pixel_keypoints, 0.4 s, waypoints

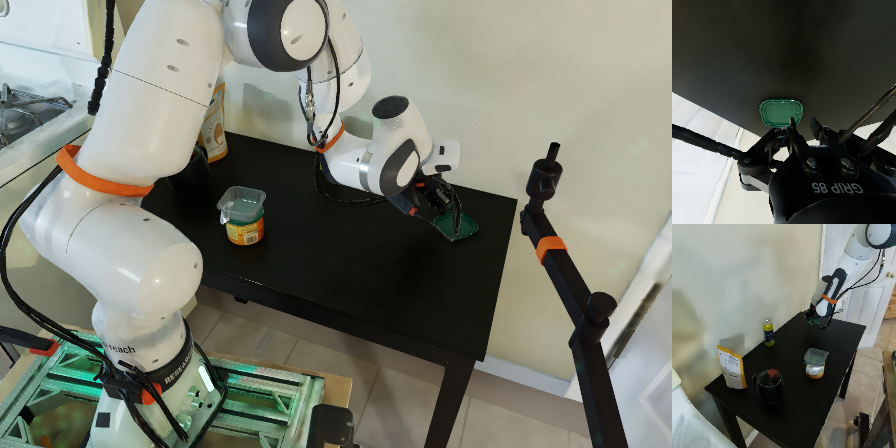R 238 -42 1170, 40 51 77, -50 -58 64, 33. Camera 792, 1 -75 -66

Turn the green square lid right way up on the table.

R588430506607483507595467503
